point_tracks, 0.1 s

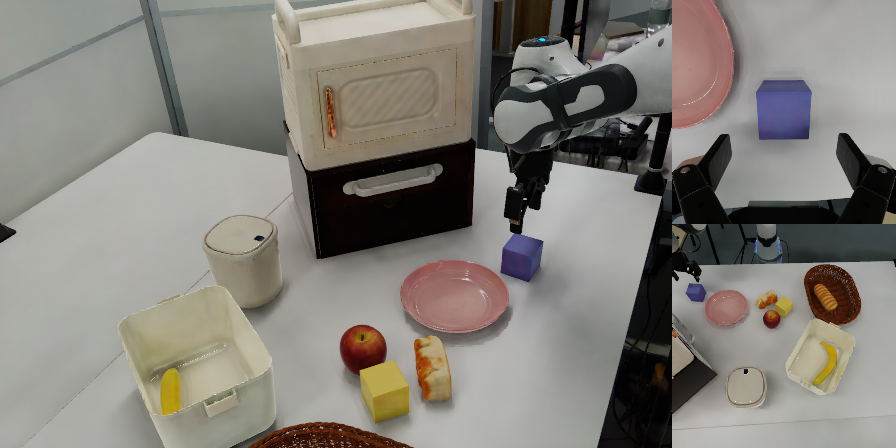R 357 -6 1224, 9 82 56, 58 -50 64, 89. Camera 832, -8 -82 -56
0: (530.5, 165.2, 1.157)
1: (513.7, 235.5, 1.190)
2: (536.4, 207.0, 1.259)

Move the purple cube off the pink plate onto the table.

0: (531.3, 164.8, 1.156)
1: (514.3, 235.2, 1.188)
2: (537.1, 206.7, 1.258)
